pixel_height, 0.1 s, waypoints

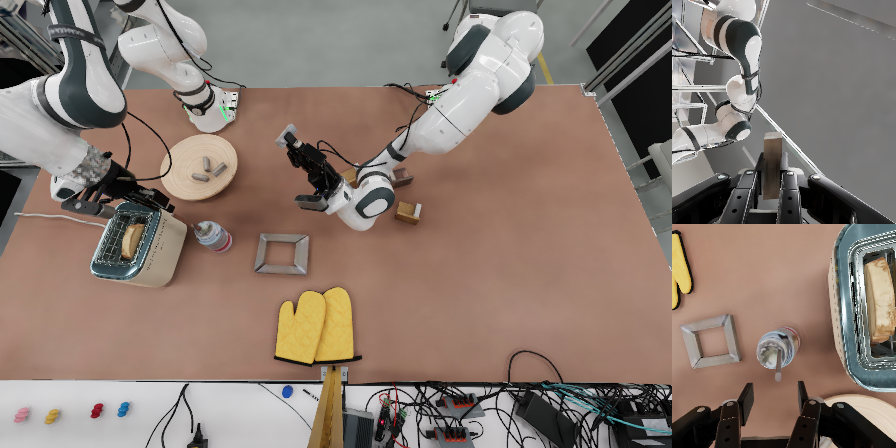R -483 660 297, 22 97 -5, -95 23 22, 49. L -122 525 418, -58 -74 34, 64 -67 -38, 17. Camera 931, -1 94 35, 100 1 0

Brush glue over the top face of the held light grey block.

R167211256500500500499 L288138406500500500483
